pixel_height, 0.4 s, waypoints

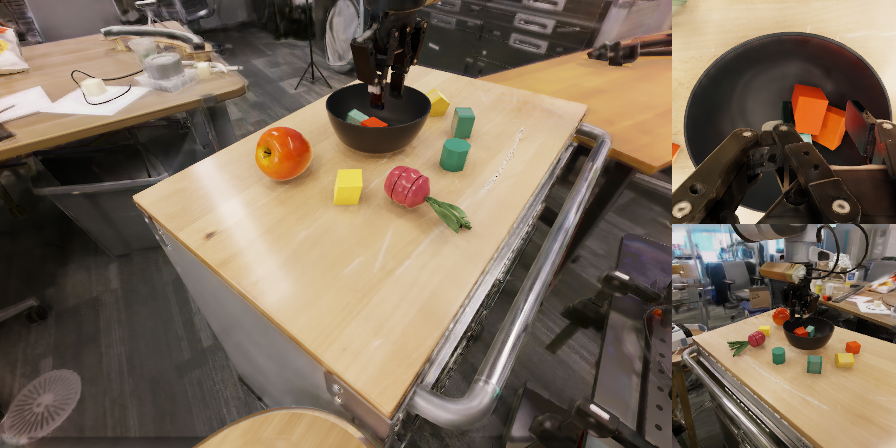R 70 210 484, 1 100 -1, -69 0 -73, 42. Camera 299, -2 70 71, 100 3 0

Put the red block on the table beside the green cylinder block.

R381105074497502501500
